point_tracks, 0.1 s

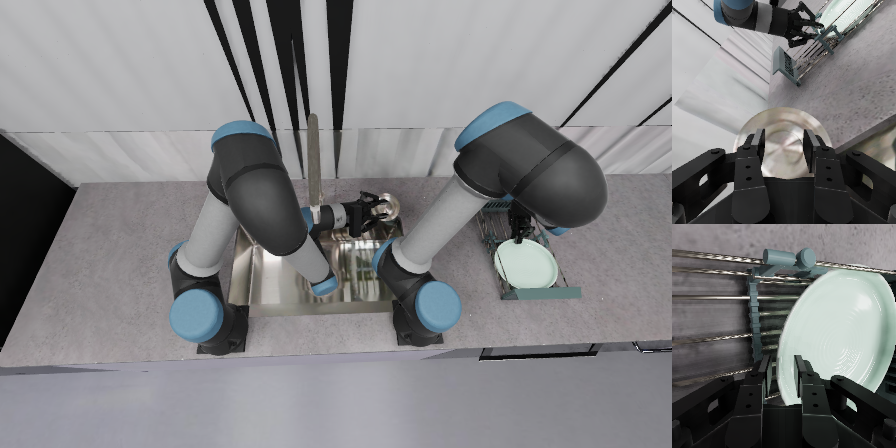R 633 45 1003, 15 84 52, -3 53 -85, 22. L 152 -48 925, 89 -15 44, -1 94 33, 33. Camera 944, 2 -49 -87
0: (523.4, 207.1, 0.940)
1: (513.8, 233.6, 1.020)
2: (519.8, 240.4, 0.985)
10: (350.8, 213.9, 0.873)
11: (382.4, 217.0, 0.934)
12: (383.5, 201.1, 0.916)

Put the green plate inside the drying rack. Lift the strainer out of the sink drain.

0: (523.5, 206.7, 0.940)
1: (513.8, 233.2, 1.020)
2: (519.9, 240.0, 0.985)
10: (350.8, 213.9, 0.873)
11: (382.8, 212.1, 0.929)
12: (383.2, 206.1, 0.922)
